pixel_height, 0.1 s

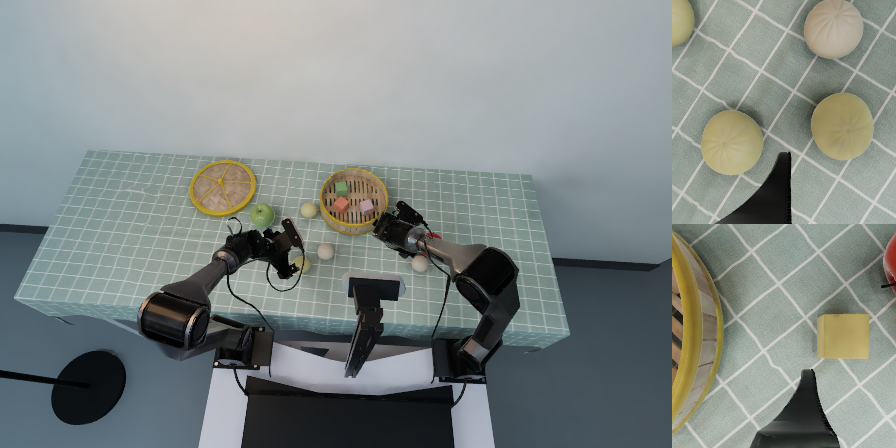R 193 941 456, 28 92 29, 72 0 -70, 61. L -117 931 402, 35 90 25, 44 8 -89, 74. Camera 1024, 1 88 48, 100 -1 0

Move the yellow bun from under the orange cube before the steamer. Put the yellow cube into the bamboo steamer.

R398242082500500500501 L289259089493499498501
